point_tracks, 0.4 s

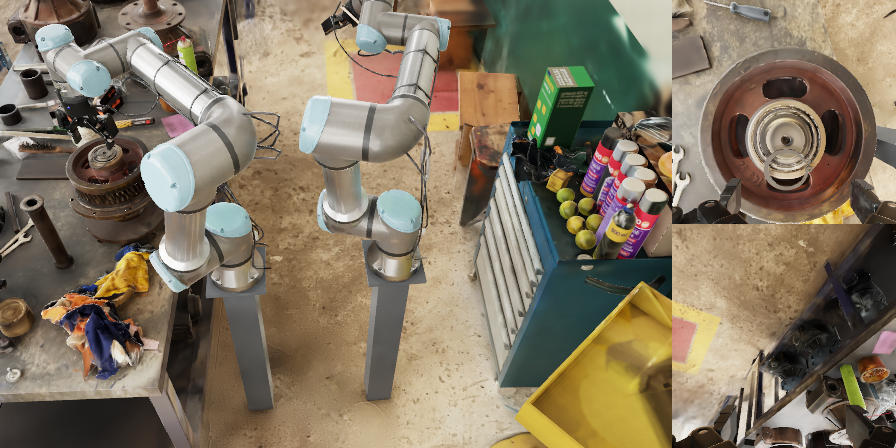R 8 -560 1688, -38 5 92, -85 38 -37, 88. L -618 -203 1515, -1 67 75, 97 20 -16, 88. Camera 1317, 1 -67 -74
0: (356.3, 11.8, 1.578)
1: (354.6, 23.3, 1.708)
2: (322.8, 32.8, 1.668)
10: (80.5, 107.0, 1.426)
11: (114.0, 148.8, 1.507)
12: (76.3, 141.3, 1.524)

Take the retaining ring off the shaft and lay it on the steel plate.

0: (356.4, 11.8, 1.578)
1: (354.7, 23.2, 1.709)
2: (322.9, 32.7, 1.668)
10: (78.9, 107.8, 1.424)
11: (113.3, 149.0, 1.505)
12: (74.8, 142.7, 1.521)
